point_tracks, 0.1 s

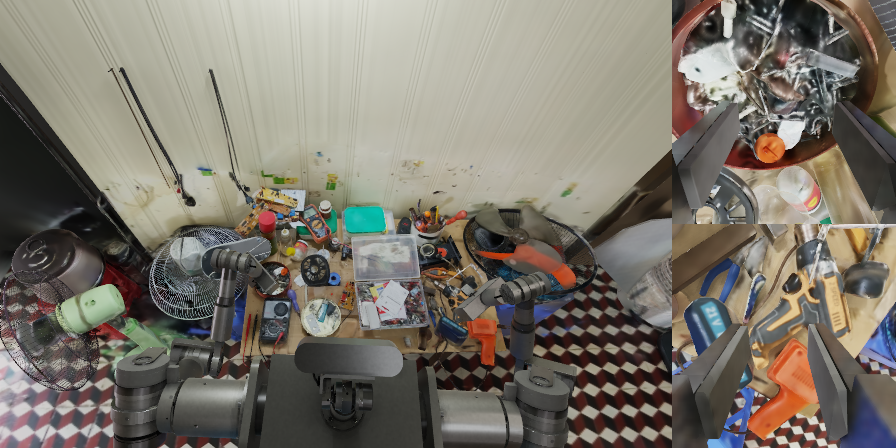R 431 258 1192, -2 28 96, 79 -58 19, 26. L -259 199 1344, 2 28 96, -68 -70 22, 44. Camera 1330, 3 -55 -83
0: (481.9, 299.4, 1.077)
1: (462.0, 306.9, 1.188)
2: (472.2, 298.2, 1.197)
10: (258.7, 272.8, 1.229)
11: (260.6, 271.3, 1.352)
12: (271.7, 284.0, 1.337)

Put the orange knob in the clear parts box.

0: (482.0, 299.4, 1.077)
1: (462.1, 306.9, 1.188)
2: (472.2, 298.2, 1.196)
10: (270.6, 265.7, 1.252)
11: (270.5, 268.2, 1.372)
12: (279.8, 281.2, 1.354)
